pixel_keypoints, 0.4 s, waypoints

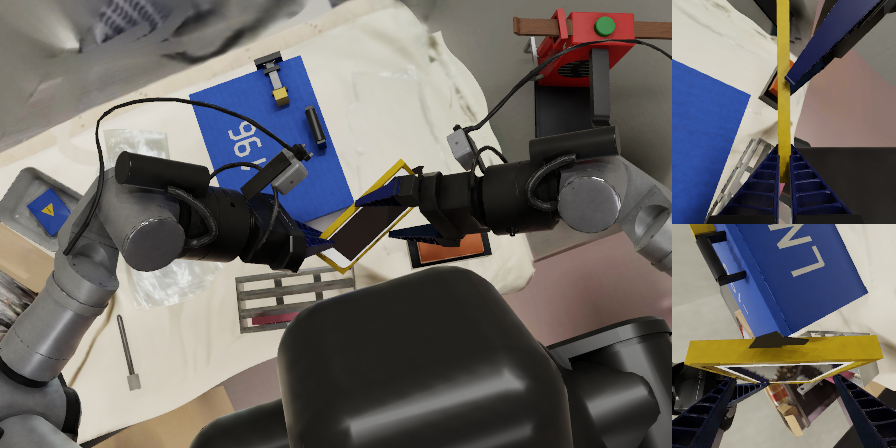R 59 -9 945, -85 5 52, 50 41 77, 99. L -13 22 932, 75 8 65, 49 60 -63, 11. Camera 1110, 0 -17 -99

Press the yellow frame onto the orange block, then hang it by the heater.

R618483507523472523549509490 L417514500494530504487517496
